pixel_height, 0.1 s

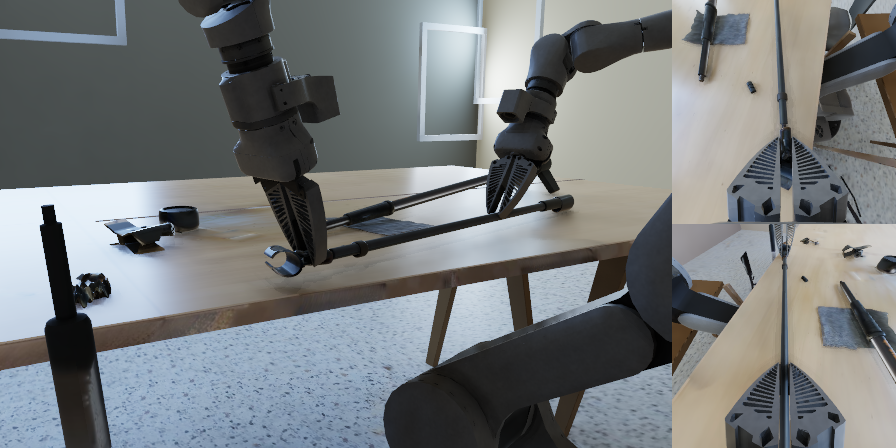R 292 170 1086, -39 82 -41, -72 0 69, 14. L -32 170 747, 25 93 26, 68 3 -74, 18. Camera 206, 0 18 98, 100 0 0

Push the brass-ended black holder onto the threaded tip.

R497213031500500501486 L312258028501504499482
